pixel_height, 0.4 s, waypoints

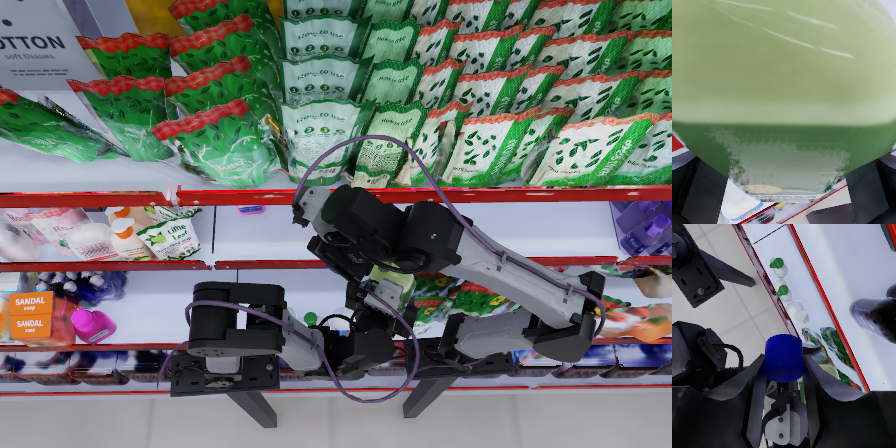R 4 897 349, -55 79 28, 46 0 89, 29. L 108 1093 360, 45 17 88, 89 -4 -45, 83. Camera 1178, 0 91 42, 100 0 0

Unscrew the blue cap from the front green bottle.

R328242317515494534471 L426269155500511468460
